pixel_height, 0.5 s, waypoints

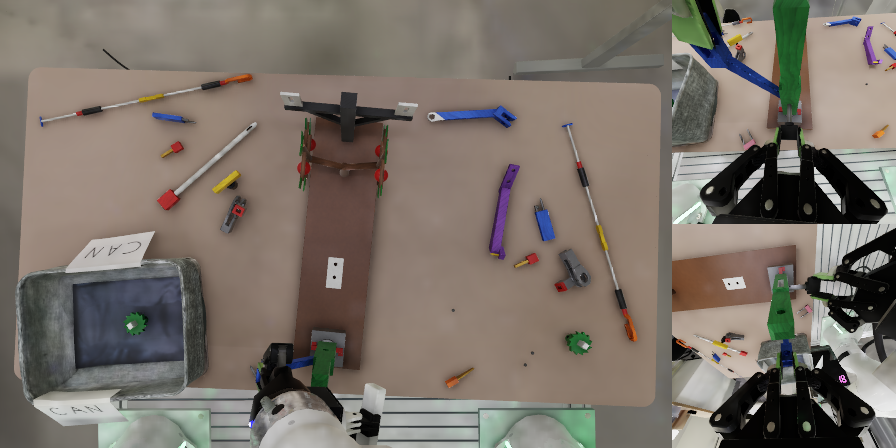R -109 623 -195, -32 95 3, -10 0 -100, 20. L -41 738 -276, 8 71 70, 99 0 -11, 30. Camera 852, -2 100 2, 100 2 0

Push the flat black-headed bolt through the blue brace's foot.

R266377229500500500480 L321401113499500500471
